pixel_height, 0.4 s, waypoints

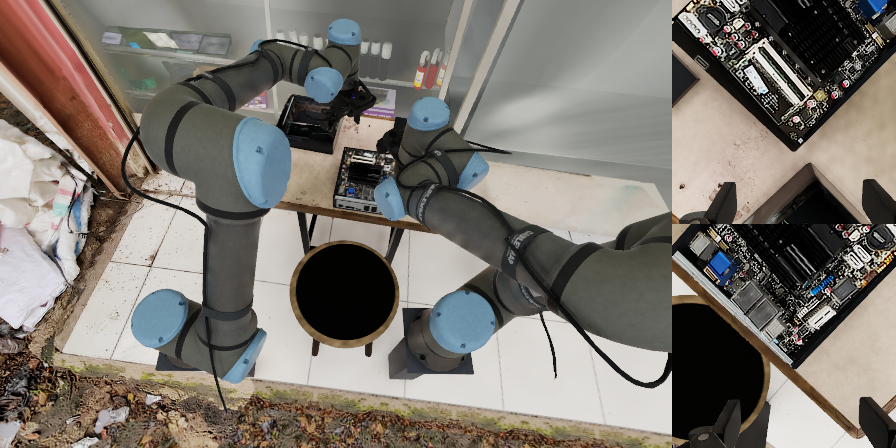R 179 837 529, -3 100 4, 82 0 57, 87. L 31 839 761, 3 100 -5, -82 -1 -57, 88. Camera 968, 1 89 47, 100 -1 0

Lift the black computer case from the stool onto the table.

R400195132501498500501 L344129132501499499500
